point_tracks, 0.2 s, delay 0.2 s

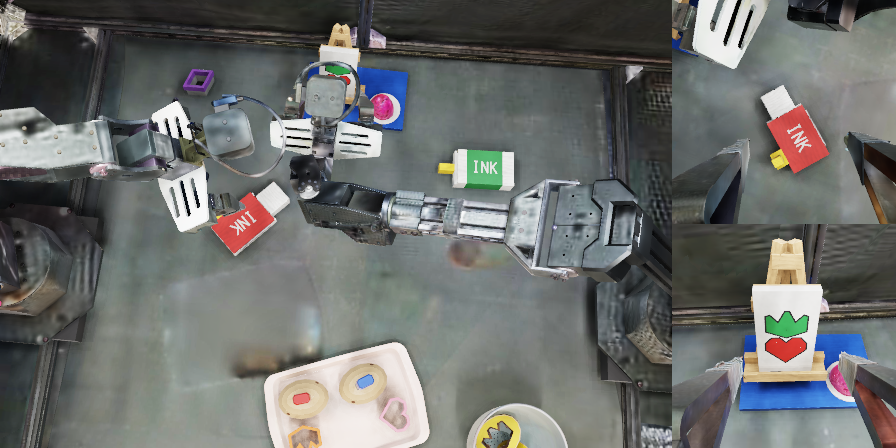R -2 -186 968, 11 -75 65, 99 11 -4, 64. L -136 -56 864, 47 9 88, 27 93 -24, 65. Camera 1015, 1 -25 -97
0: (324.8, 151.8, 0.890)
1: (306.1, 92.1, 0.969)
2: (363.7, 98.3, 0.966)
10: (166.4, 165.6, 0.759)
11: (238.8, 211.2, 0.854)
12: (223.4, 151.3, 0.875)

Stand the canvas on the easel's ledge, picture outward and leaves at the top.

0: (324.4, 149.3, 0.872)
1: (304.3, 88.3, 0.950)
2: (363.7, 94.9, 0.949)
10: (166.4, 165.5, 0.759)
11: (238.9, 211.3, 0.854)
12: (223.3, 151.1, 0.875)
